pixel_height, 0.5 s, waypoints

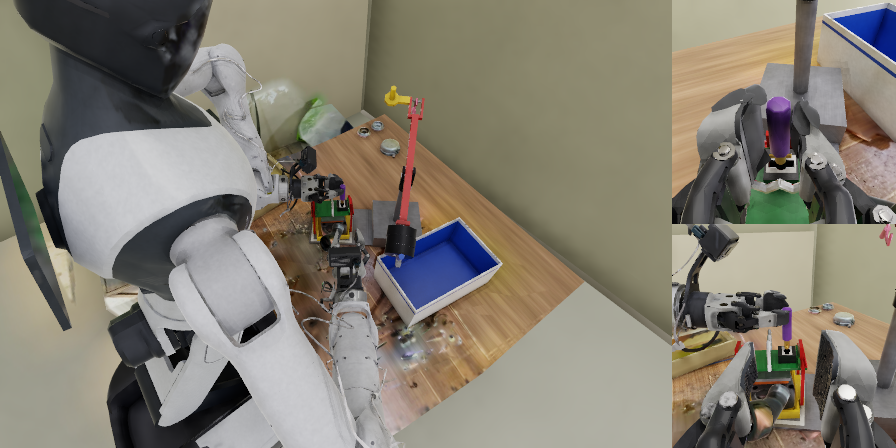R 29 691 469, -4 -24 97, 100 0 4, 40. L 13 738 656, 99 8 9, 9 0 -100, 15. Camera 919, 0 81 58, 100 0 0

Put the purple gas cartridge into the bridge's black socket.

R347233229500500500502 L339189179500500500485
